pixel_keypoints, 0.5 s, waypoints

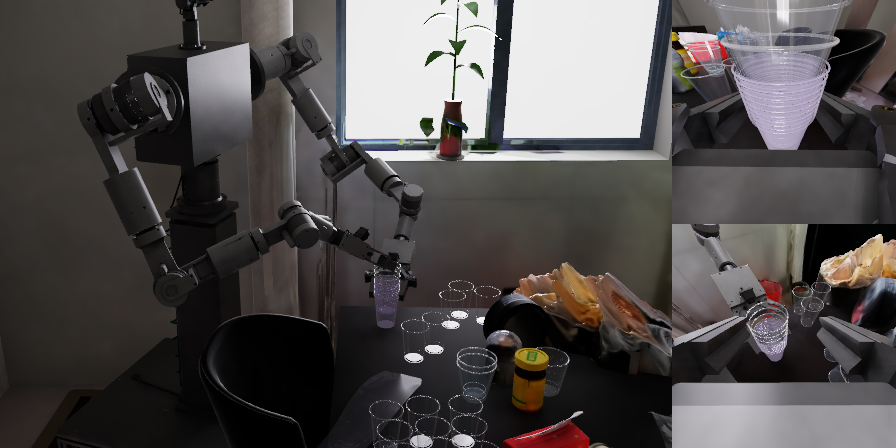R 116 96 1905, 62 35 70, 65 27 -71, 73. L 134 189 1989, -24 63 -74, -97 -8 24, 67. Camera 949, 0 -94 -34

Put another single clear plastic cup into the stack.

R532626430548636436577659430 L558561500536603499565609500
